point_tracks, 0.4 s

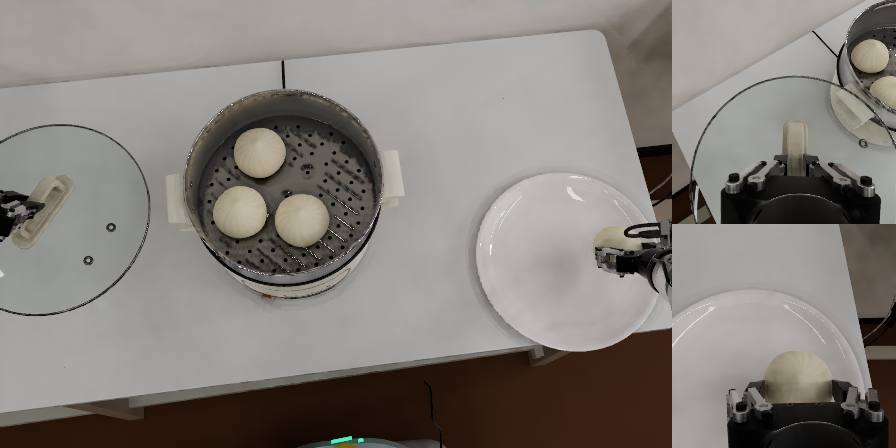R 466 39 1214, -4 -16 99, 100 -9 2, 72. L -407 -28 990, 23 -10 97, 87 47 -15, 18. Camera 1241, 0 -31 -95
0: (651.7, 263.2, 1.096)
1: (590.7, 250.4, 1.213)
2: (645.7, 245.4, 1.215)
10: (-29.1, 211.1, 0.874)
11: (45.4, 210.1, 0.987)
12: (22.4, 196.7, 0.993)

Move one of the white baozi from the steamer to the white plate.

0: (638.6, 270.2, 1.143)
1: (581.0, 257.3, 1.260)
2: (634.1, 252.4, 1.263)
10: (-29.2, 211.3, 0.874)
11: (39.8, 206.9, 0.988)
12: (27.8, 200.0, 0.991)
